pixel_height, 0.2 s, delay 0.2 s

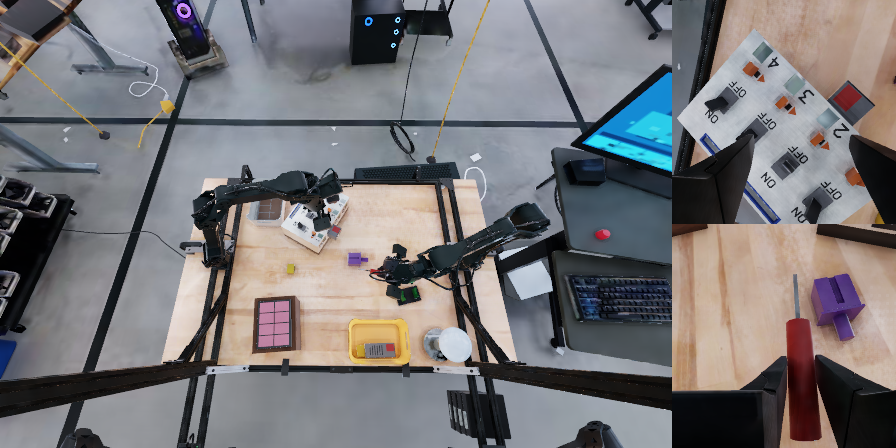R 162 965 237, -63 77 12, 20 0 98, 18. L -43 864 440, 24 94 24, 27 18 -95, 62. Camera 1054, 0 91 40, 100 0 0

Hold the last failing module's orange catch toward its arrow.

R408291076500457500486 L323209190500500500501
